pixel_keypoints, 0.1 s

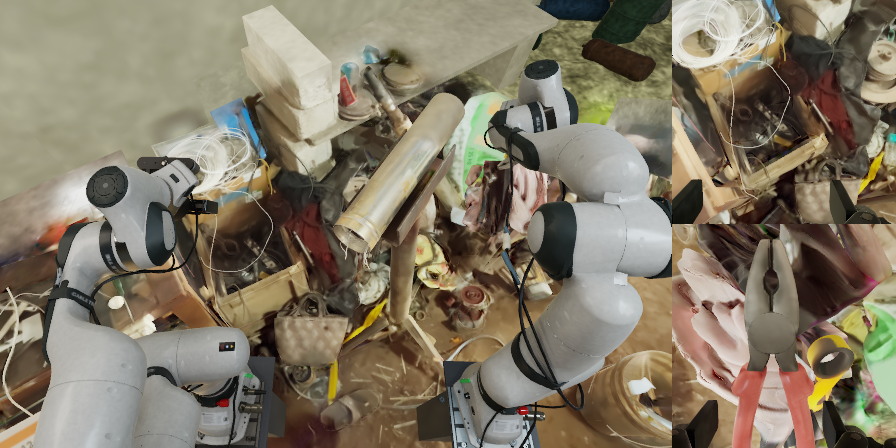R 584 -212 1150, 36 38 85, -39 -77 51, 76. L -353 -36 955, 3 6 100, 100 3 -3, 89. Camera 1195, 0 -51 -86

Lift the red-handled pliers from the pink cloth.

R696363504701412509683382502
